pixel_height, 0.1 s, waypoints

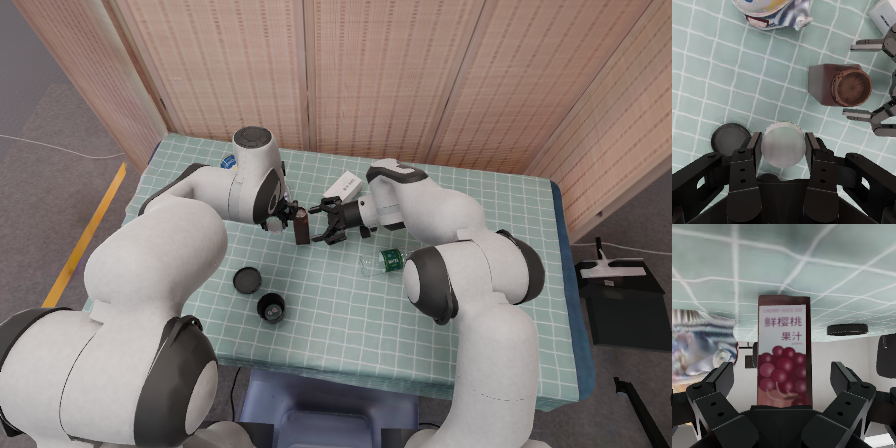R -48 967 530, -94 34 -10, 10 0 -99, 85. L -140 849 467, 0 100 -1, 99 0 13, 38. Camera 1041, 2 88 48, 100 -2 0

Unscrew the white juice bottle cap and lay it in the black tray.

R320225079500498499501 L268231187501510500462
